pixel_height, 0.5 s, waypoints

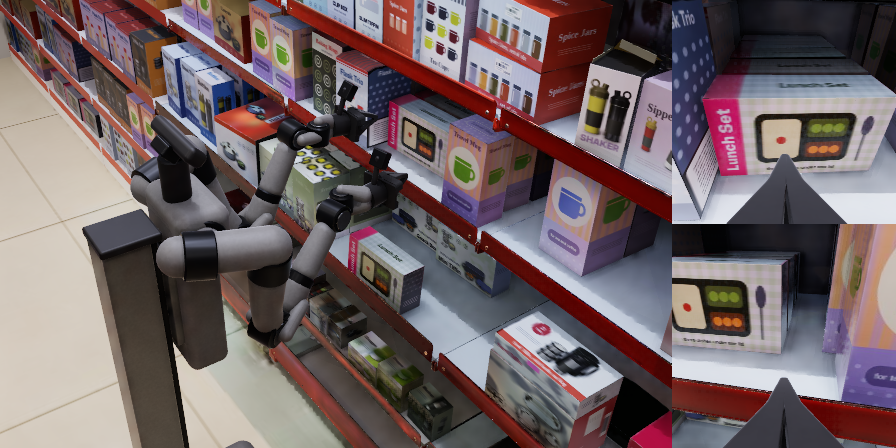R 167 986 1643, 71 0 70, 70 -1 -71, 0. L 97 915 1818, 84 11 53, 54 -2 -84, 0. Base. Camera 1072, 0 56 83, 100 0 0

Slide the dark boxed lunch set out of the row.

R402177084500502501500 L371116159500498501500 B500500500
